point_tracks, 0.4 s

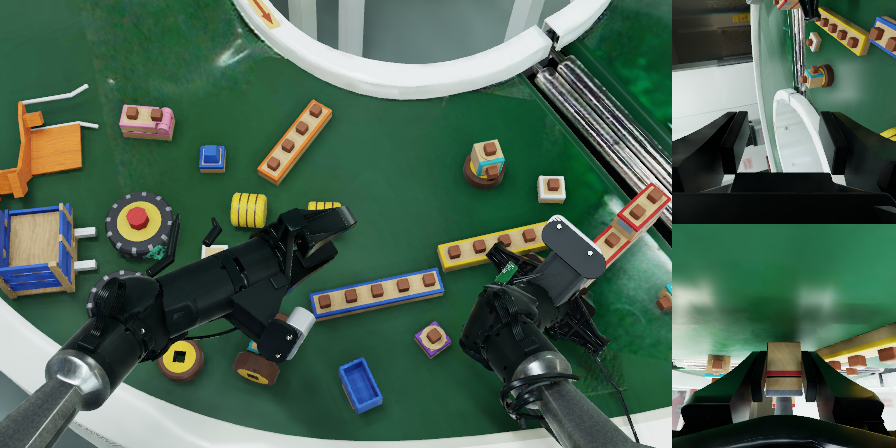R 279 71 1069, 52 -12 84, -68 -66 32, 31. L 3 10 921, 80 -33 50, -29 50 81, 52. Camera 1019, 0 -43 -90
0: (535.3, 303.8, 0.968)
1: (585.5, 298.5, 1.061)
2: (553.0, 269.3, 1.077)
10: (238.9, 275.8, 0.862)
11: (328.7, 250.6, 0.951)
12: (349.5, 216.2, 0.892)

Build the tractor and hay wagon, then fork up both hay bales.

0: (533.7, 304.9, 0.974)
1: (573.2, 290.5, 1.072)
2: (560.6, 279.1, 1.078)
10: (238.8, 275.8, 0.862)
11: (328.8, 250.4, 0.950)
12: (349.2, 216.4, 0.893)
